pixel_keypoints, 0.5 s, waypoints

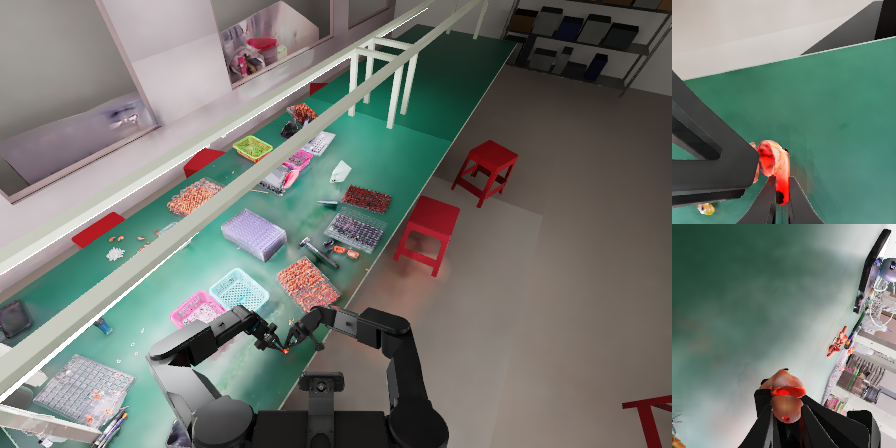R -183 460 1151, -69 72 1, -20 -18 -96, 13. L -207 478 1158, 69 70 20, -60 70 -38, 6. Camera 1215, 1 -66 -75

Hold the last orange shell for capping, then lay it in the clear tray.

R474648500453682495451684504 L423657500445688502447684498
